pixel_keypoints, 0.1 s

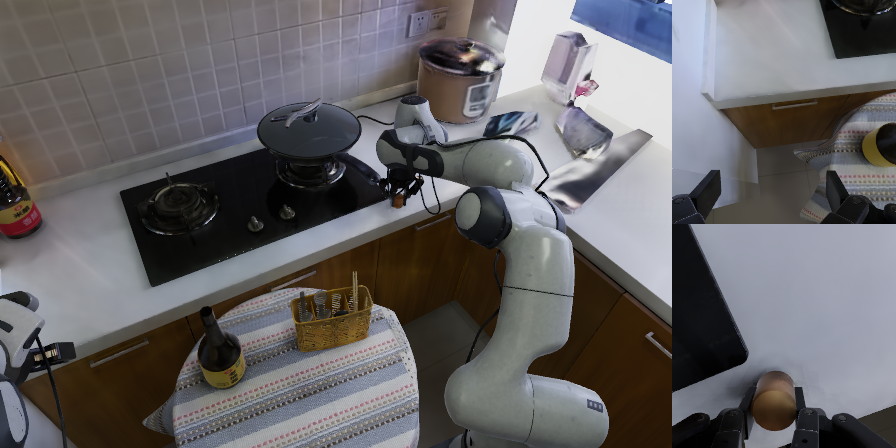R 194 -69 1458, 0 71 70, 99 -8 8, 34. L -501 236 785, -20 26 94, 93 -26 26, 87. Camera 1145, 0 -67 -74

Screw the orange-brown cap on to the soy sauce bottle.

R572410469564459471571458469 L190693538256689529185709533
